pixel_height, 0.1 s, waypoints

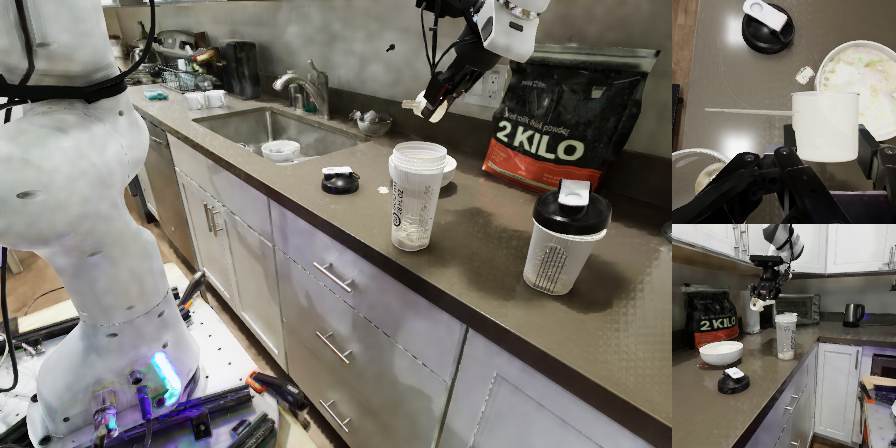R 186 157 687, -29 83 48, 75 -11 65, 45. Camera 387, 0 51 86, 100 1 0

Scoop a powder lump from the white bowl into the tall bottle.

R447109254476498492459
